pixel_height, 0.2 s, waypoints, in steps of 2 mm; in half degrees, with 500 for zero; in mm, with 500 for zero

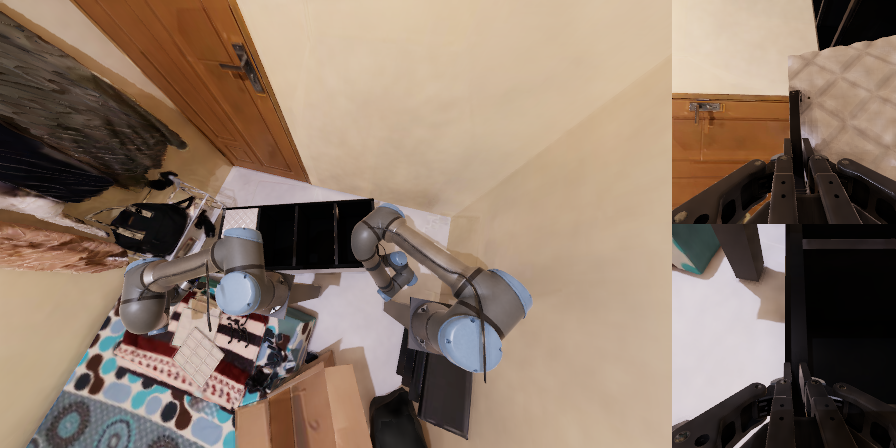R 82 1256 146, -50 87 -1, -2 0 100, 11. L -867 1078 188, 57 7 82, 0 100 -8, 13. Camera 1598, -9 94 33, 100 10 0

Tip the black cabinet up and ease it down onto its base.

R367265171500500500499 L212257261502501500488
